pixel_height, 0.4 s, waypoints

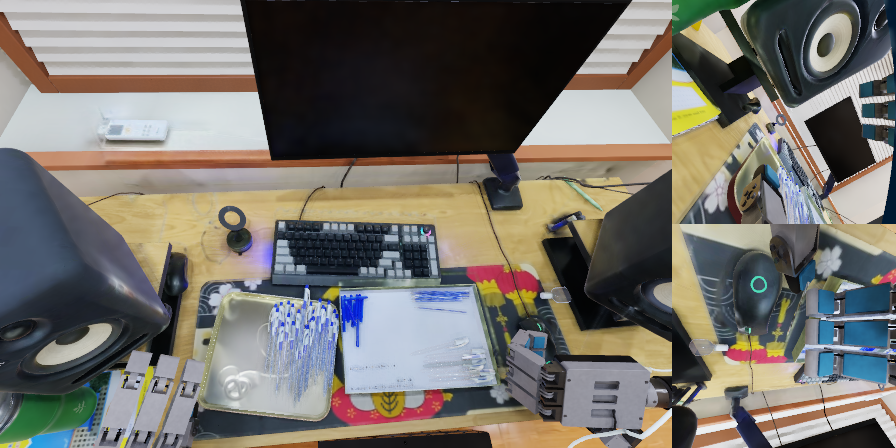R 400 669 64, 5 80 60, 87 26 -41, 1, tips -99 -74 130, -80 -82 111, -55 -96 105, -30 -112 101. L -232 611 11, -5 37 93, -2 -93 37, 144, tips -104 36 147, -157 205 127, -127 222 126, -95 235 127. Camera 722, 4 87 49, 100 -5 0

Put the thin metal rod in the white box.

R522363061501505500501t499500500m500500499r500501499 L176398111500500500501t500500500m500500500
